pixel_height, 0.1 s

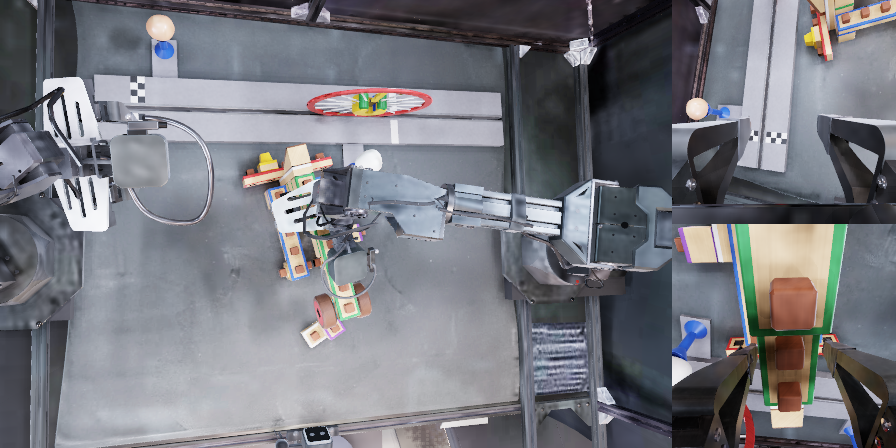R 164 745 85, -2 100 1, -96 -2 -27, 50. L -76 622 133, 50 81 31, 13 28 -95, 50. Camera 870, 27 96 7, 96 -27 0

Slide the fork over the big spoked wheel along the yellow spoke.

R311205115500500498501 L134146248500500500501
